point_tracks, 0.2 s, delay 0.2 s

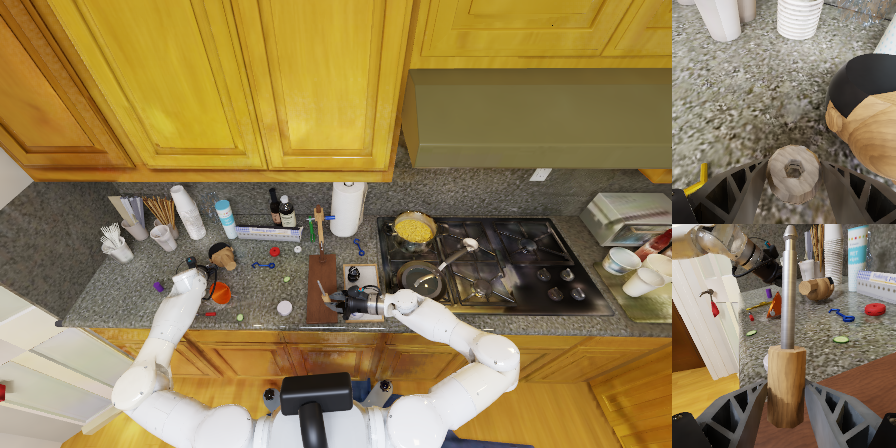R -31 289 1097, -94 2 35, 28 -56 78, 23. L -571 205 1241, -27 -2 96, 90 -36 25, 35. Camera 1111, -1 -68 -74
0: (358.3, 302.5, 1.055)
1: (326.1, 304.7, 1.080)
2: (329.5, 296.0, 1.114)
10: (197.7, 277.2, 1.125)
11: (209.4, 269.2, 1.247)
12: (196.4, 274.4, 1.234)

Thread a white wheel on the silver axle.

0: (358.3, 302.5, 1.055)
1: (327.0, 302.3, 1.089)
2: (328.6, 298.3, 1.104)
10: (210.0, 280.4, 1.072)
11: (227.2, 272.2, 1.190)
12: (222.6, 272.9, 1.192)
